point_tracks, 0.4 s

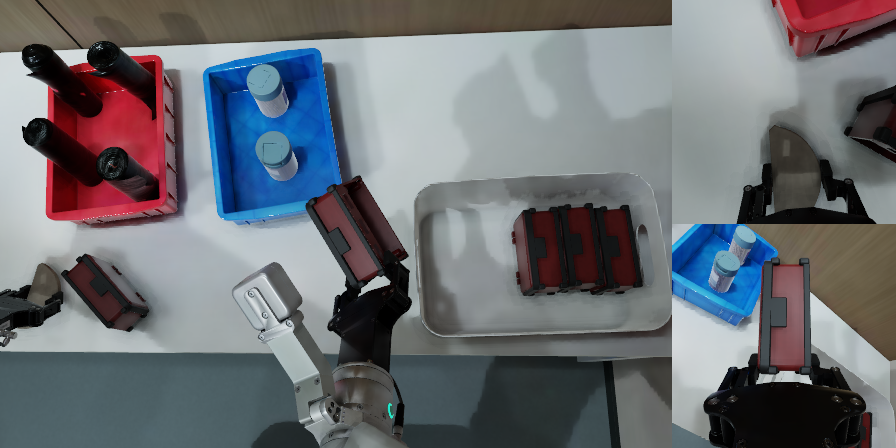R 38 57 635, 12 -61 78, 73 -48 -49, 46. L -440 108 884, 19 -23 96, 97 17 -15, 45. Camera 861, -9 -25 -96
0: (362.4, 368.0, 0.541)
1: (348.8, 290.9, 0.651)
2: (395.7, 263.5, 0.618)
10: (-23.0, 329.5, 0.769)
11: (58.8, 301.5, 0.879)
12: (19.0, 293.1, 0.888)

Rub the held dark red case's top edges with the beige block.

0: (429.8, 348.1, 0.522)
1: (419.2, 276.4, 0.630)
2: (437.0, 270.3, 0.623)
10: (-20.5, 329.5, 0.772)
11: (59.4, 301.7, 0.883)
12: (22.3, 293.7, 0.892)
